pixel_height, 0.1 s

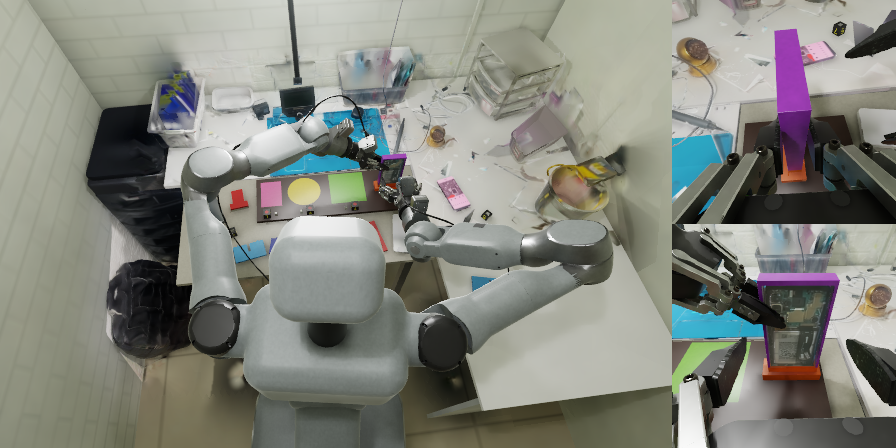R 203 991 743, -10 37 93, 99 -1 11, 87. L 178 1006 802, 78 61 9, 11 0 -99, 18. Camera 1140, 1 87 50, 100 -1 0

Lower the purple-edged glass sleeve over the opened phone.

R396178149500500500501 L385165134500500500482
